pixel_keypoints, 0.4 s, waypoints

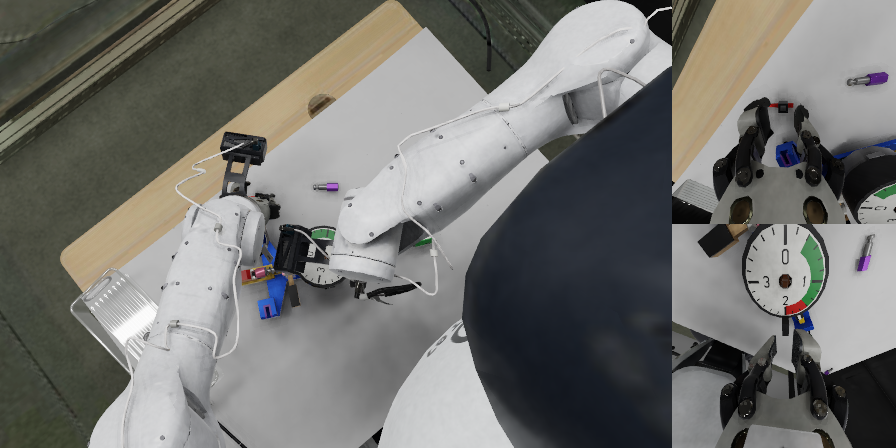R 39 57 962, -1 17 98, 18 -97 17, 21. L -138 -44 1079, 6 -24 97, 99 14 -3, 31. Camera 1082, 0 -18 -98

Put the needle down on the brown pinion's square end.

R528537499522574499527531500 L410484513439465512407458512
